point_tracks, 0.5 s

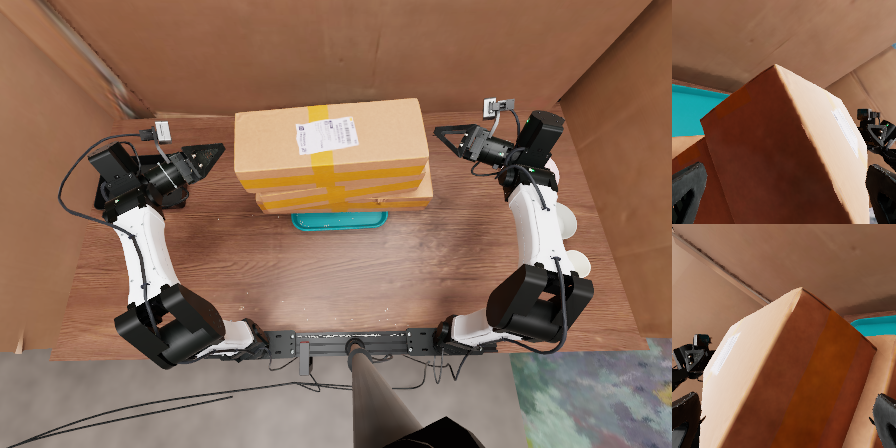R 236 -202 674, -86 -42 29, 40 -21 89, 94. L -263 -160 661, 76 -57 33, 47 12 -87, 94. Camera 900, -1 -33 -94
0: (496.6, 152.3, 0.640)
1: (439.7, 131.7, 0.624)
2: (444.0, 134.9, 0.725)
10: (163.6, 179.3, 0.621)
11: (218.9, 148.5, 0.611)
12: (212.5, 153.0, 0.710)

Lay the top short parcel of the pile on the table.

0: (482.6, 151.9, 0.628)
1: (424.1, 131.1, 0.612)
2: (430.8, 134.2, 0.713)
10: (180.3, 177.1, 0.610)
11: (237.1, 145.7, 0.600)
12: (227.7, 150.6, 0.699)
